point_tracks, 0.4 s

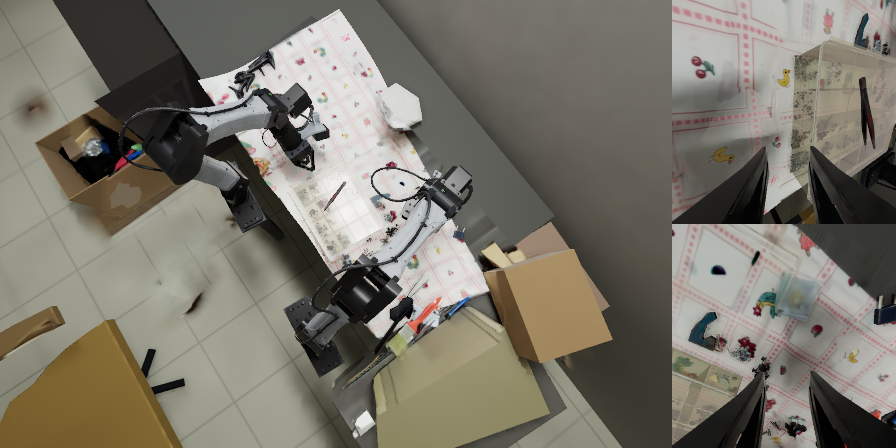R 222 -18 943, 4 12 99, 87 48 -9, 39. L -79 -175 1005, 42 50 76, 44 62 -65, 37. Camera 1016, 0 -18 -98
0: (427.7, 210.4, 0.824)
1: (408.1, 212.0, 0.946)
2: (427.5, 222.5, 0.940)
10: (286.7, 134.7, 0.914)
11: (312.5, 168.5, 0.986)
12: (304.7, 158.6, 1.023)

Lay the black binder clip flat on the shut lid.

0: (477.1, 228.8, 0.833)
1: (451.4, 225.8, 0.955)
2: (472.5, 233.4, 0.951)
10: (286.6, 134.7, 0.914)
11: (312.4, 168.4, 0.987)
12: (304.7, 158.6, 1.023)
